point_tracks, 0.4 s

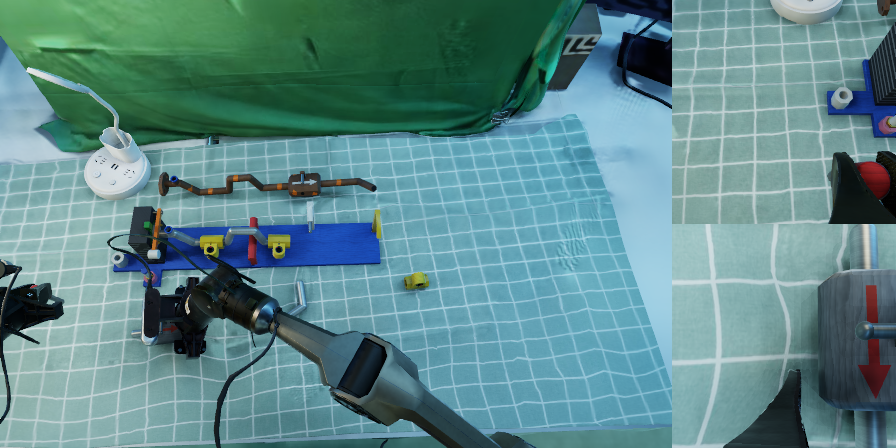R -290 196 881, -49 44 75, -13 -89 43, 71. L -468 106 729, -4 -25 97, 100 -2 3, 18. Camera 902, 2 -43 -90
0: (199.5, 308.8, 0.791)
1: (182.2, 352.1, 0.862)
2: (182.7, 304.7, 0.901)
10: (-16.8, 327.5, 0.613)
11: (48.7, 291.2, 0.730)
12: (24.2, 291.8, 0.729)

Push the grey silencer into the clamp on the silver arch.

0: (197.2, 308.5, 0.790)
1: (178.3, 348.6, 0.863)
2: (178.8, 306.1, 0.897)
10: (-16.9, 327.3, 0.613)
11: (43.7, 291.3, 0.730)
12: (29.2, 291.7, 0.729)
